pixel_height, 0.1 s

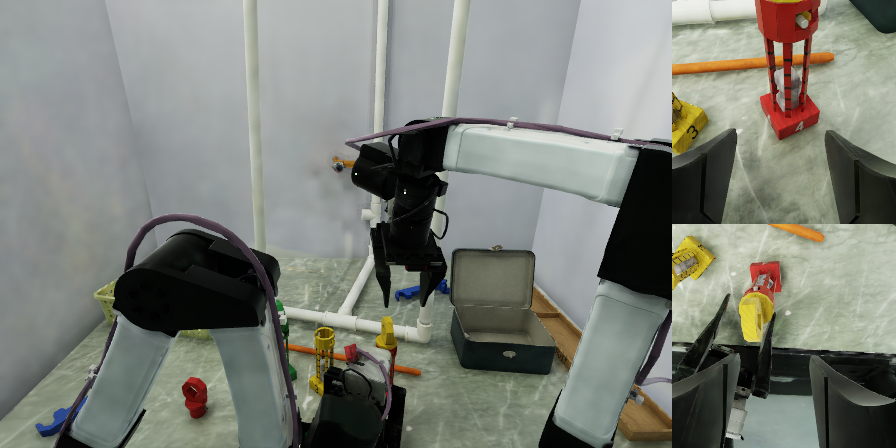R 109 310 508, -1 95 30, 100 1 2, 50. L 62 478 463, 36 8 93, 93 1 -37, 64. Camera 520, 0 35 94, 100 0 0

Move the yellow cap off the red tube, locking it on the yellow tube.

R396299207494502500501 L373400042500500500501
